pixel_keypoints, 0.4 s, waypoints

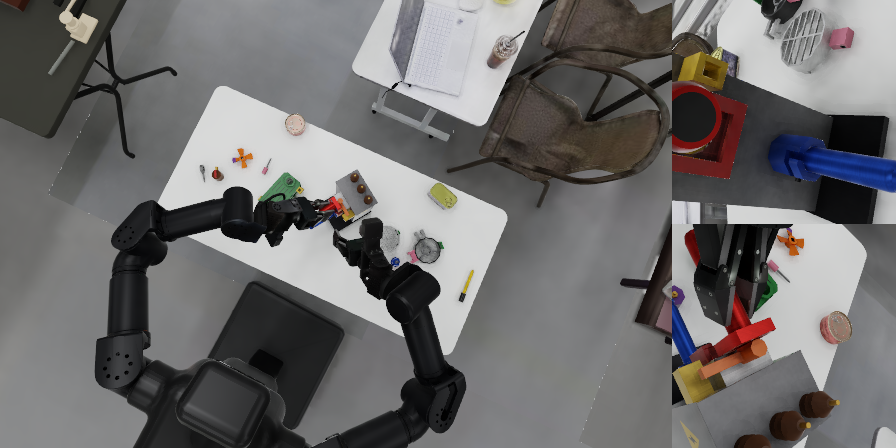R 36 23 1080, -32 -51 80, 95 -15 28, 69. L -29 -44 1151, 70 -14 70, -50 -79 35, 24. Camera 1383, 0 -10 -100

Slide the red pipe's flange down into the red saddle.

R528548500497516499528508501 L460486504488472502493485505
